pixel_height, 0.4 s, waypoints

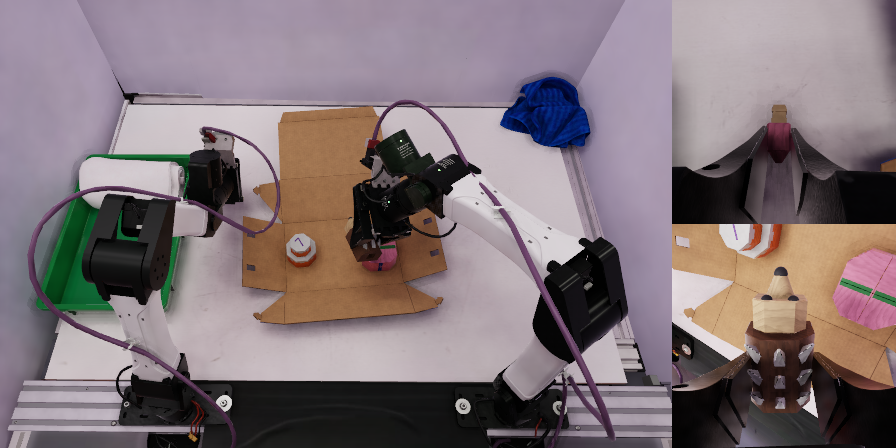R 51 789 447, -51 84 20, 84 44 31, 46. L -239 909 667, 8 47 88, 100 -3 -8, 18. Camera 943, 0 85 52, 100 0 0

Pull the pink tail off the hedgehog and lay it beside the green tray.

R359233172512486511456 L231182023505495503482
